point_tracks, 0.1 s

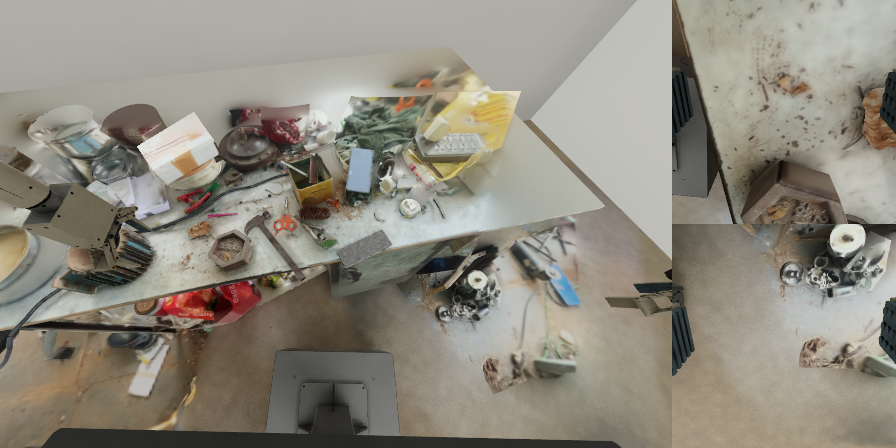R 623 154 466, -7 32 94, 94 -29 17, 76. L -442 55 490, -1 47 88, -11 -88 47, 76. Base. Head 0 62. Camera 572, 1 -47 -88
0: (720.5, 294.3, 0.353)
1: (607.1, 302.8, 0.458)
2: (638.7, 287.4, 0.474)
10: (89.4, 223.1, 0.384)
11: (148.7, 229.5, 0.513)
12: (135.5, 268.5, 0.468)
base: (0.000, 0.000, 0.000)
head: (0.000, 1.083)

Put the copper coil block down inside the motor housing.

0: (720.4, 294.2, 0.353)
1: (607.0, 302.6, 0.458)
2: (638.5, 287.3, 0.474)
10: (114.0, 212.5, 0.414)
11: (163.2, 221.8, 0.542)
12: (154.8, 257.2, 0.497)
base: (0.000, 0.000, 0.003)
